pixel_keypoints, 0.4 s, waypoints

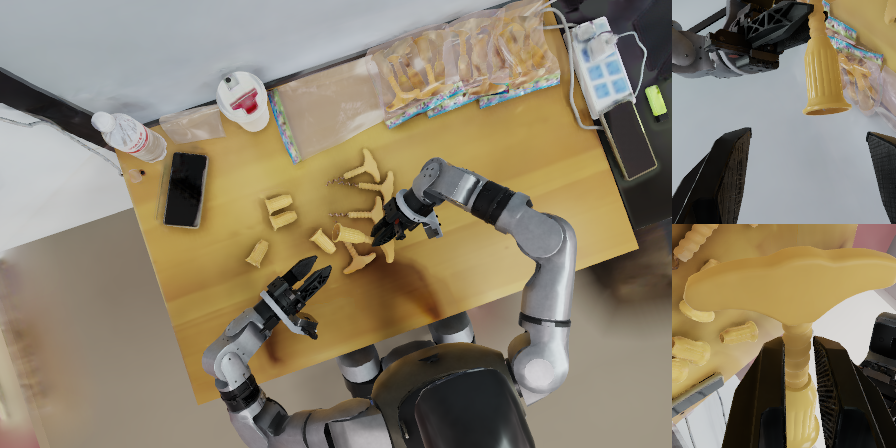R 73 27 844, -57 59 57, 11 74 -66, 12. L -29 75 798, 72 -66 21, -45 -22 86, 54. Camera 978, 1 -4 -100

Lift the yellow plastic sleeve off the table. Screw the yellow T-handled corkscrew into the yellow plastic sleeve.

R603449515552481519549490527 L424610469466538494484541500
